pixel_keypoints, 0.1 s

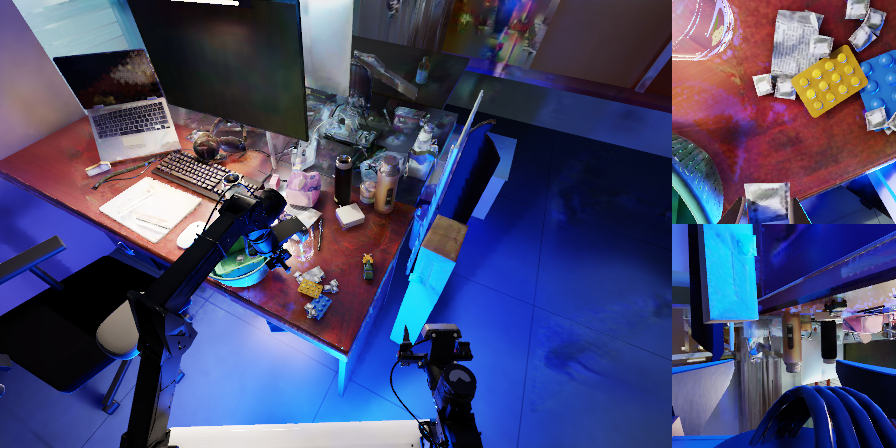R 217 257 769, -4 -56 83, -100 -1 -5, 88. L -149 97 833, 17 53 83, 61 61 -51, 19. Camera 839, 1 -65 -76

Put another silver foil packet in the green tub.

L405503511428539519420530510
